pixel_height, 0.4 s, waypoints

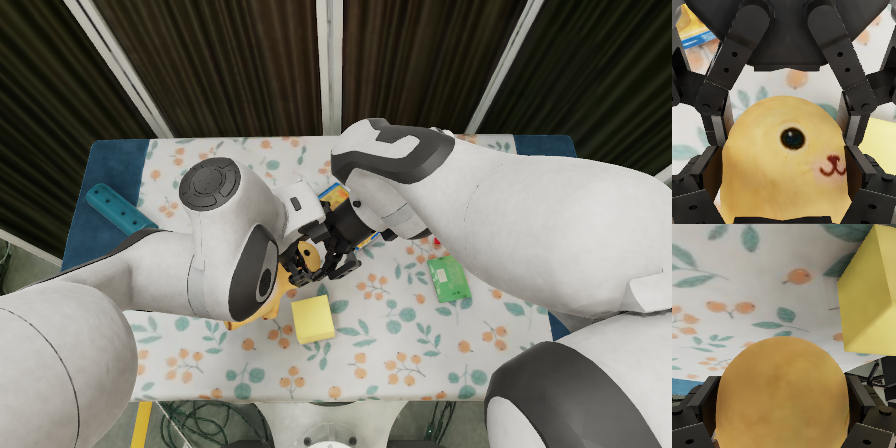R -66 745 243, -69 64 -33, 43 0 -90, 65. L -82 714 238, 18 98 8, 43 -1 -90, 65. Camera 868, -2 92 39, 100 2 0

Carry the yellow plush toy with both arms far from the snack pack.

R246256096500500500475 L234253127500500500489
